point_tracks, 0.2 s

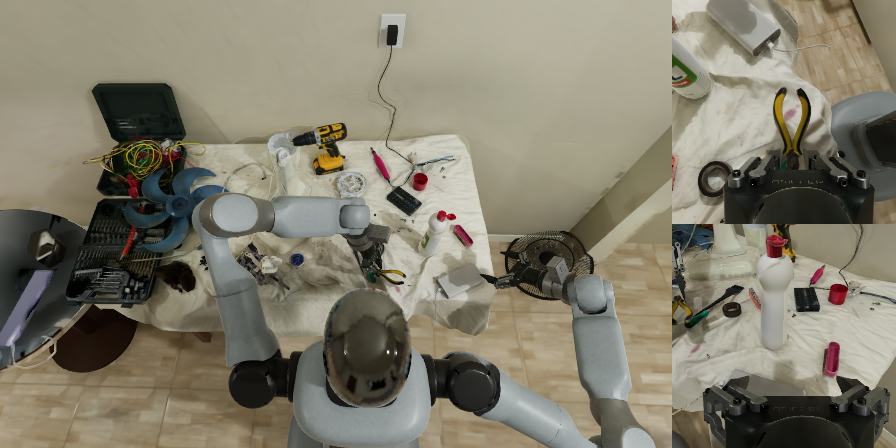R 473 120 1245, -54 -19 82, 72 -61 33, 102. L 137 149 1278, 34 57 75, -33 82 -47, 27. Camera 1273, -2 -51 -86
0: (525.8, 274.4, 1.147)
1: (477.8, 276.0, 1.225)
2: (501.4, 250.5, 1.265)
10: (368.9, 251.5, 1.189)
11: (377.3, 277.8, 1.267)
12: (381.5, 264.9, 1.290)

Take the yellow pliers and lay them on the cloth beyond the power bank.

0: (493.1, 272.0, 1.162)
1: (447.8, 279.2, 1.233)
2: (467.1, 250.2, 1.279)
10: (369.0, 251.4, 1.189)
11: (378.6, 274.0, 1.274)
12: (380.4, 268.5, 1.283)
